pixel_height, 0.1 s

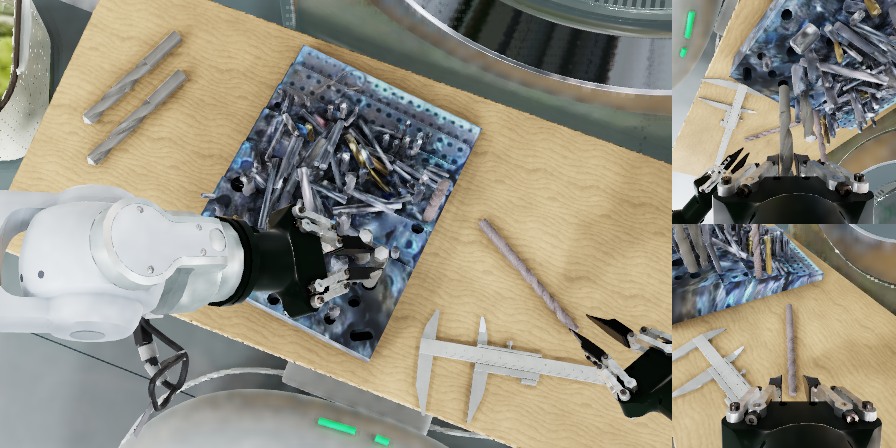R 266 925 88, -45 71 55, 78 1 63, 23. L 33 786 137, 66 74 13, -20 1 98, 16. Camera 1221, 0 98 21, 100 0 0

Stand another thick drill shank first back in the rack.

R586328296500500500501 L372263431500500500484
